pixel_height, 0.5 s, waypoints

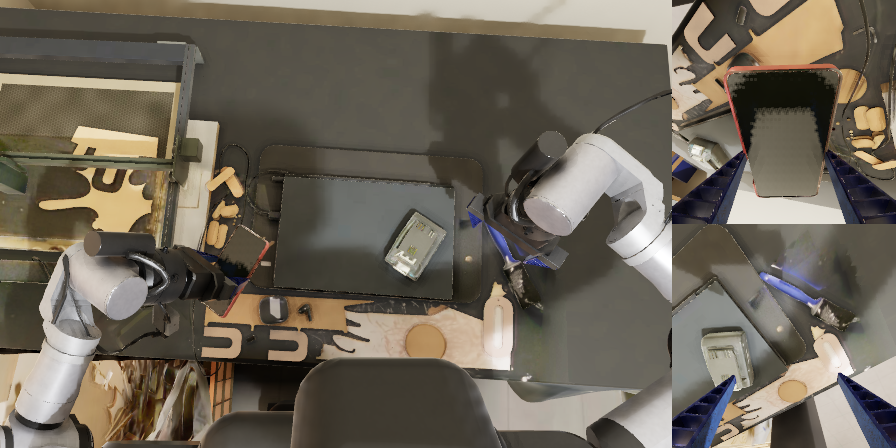R 286 909 180, 0 100 0, 80 0 -60, 102. L -196 983 139, 44 89 12, -77 31 55, 77. Camera 1105, 0 97 23, 100 0 0

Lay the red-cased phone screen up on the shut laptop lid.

R502241197500500500501 L304250092499530513485
